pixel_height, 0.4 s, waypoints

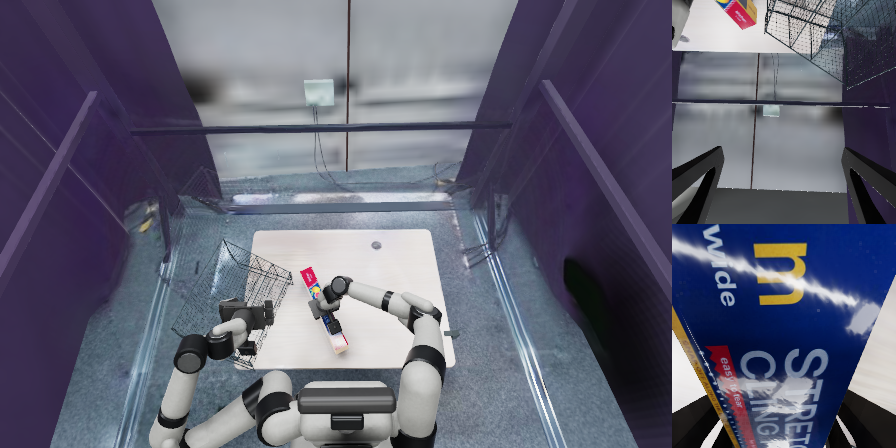R -67 1287 487, -7 99 15, -90 0 -43, 50. L -245 913 372, 0 62 78, -100 1 -1, 89. Camera 1323, -1 82 57, 100 2 0

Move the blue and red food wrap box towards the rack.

R323311026501500500459 L253301410500500500499
